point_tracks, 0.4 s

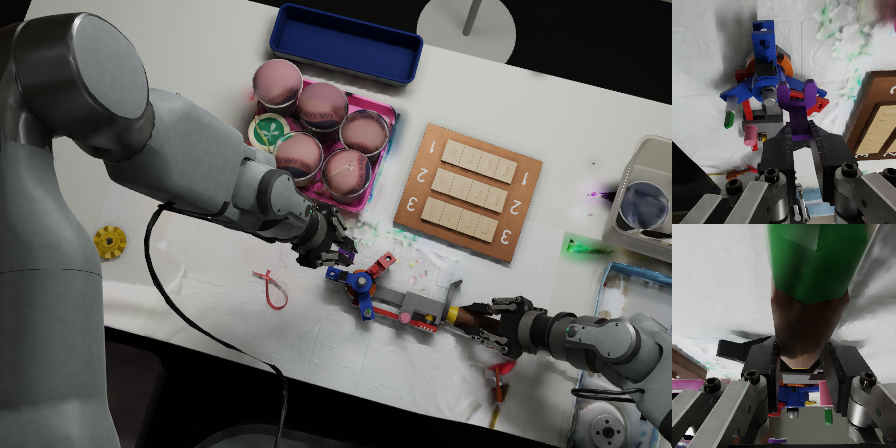R 199 148 1300, -67 -6 74, -31 93 -21, 28. L 23 49 1227, 47 32 82, 28 -94 20, 11. Camera 1317, 0 -22 -97
0: (526.6, 329.4, 1.211)
1: (466.5, 303.5, 1.305)
2: (458.1, 332.4, 1.295)
10: (311.4, 231.9, 1.128)
11: (354.5, 246.9, 1.230)
12: (348.7, 266.6, 1.224)

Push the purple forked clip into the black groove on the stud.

0: (526.5, 329.5, 1.211)
1: (464.0, 311.9, 1.302)
2: (460.5, 324.0, 1.298)
10: (354.6, 264.2, 1.144)
11: (393.2, 281.7, 1.244)
12: (389.3, 294.3, 1.240)
